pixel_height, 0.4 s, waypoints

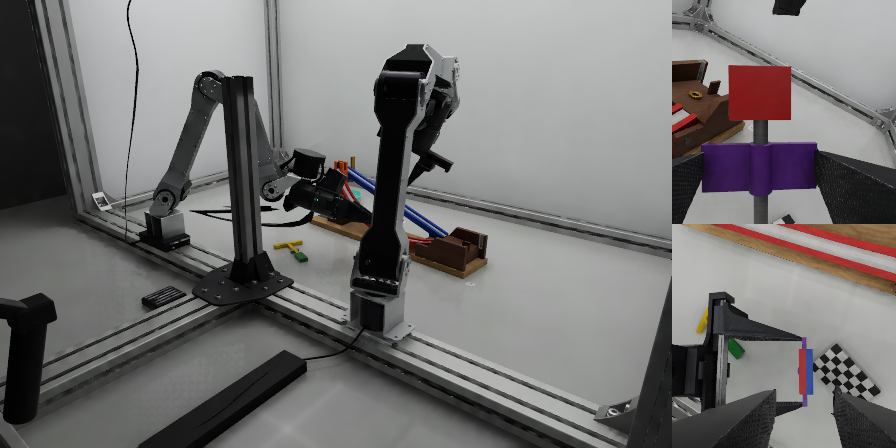R 132 302 1030, -37 92 10, 84 38 -39, 32. L 81 387 1029, 91 24 -33, -24 -36 -90, 62. Camera 500, 0 36 93, 100 0 0

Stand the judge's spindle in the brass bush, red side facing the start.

R389203149502499500499 L373220114500500500459
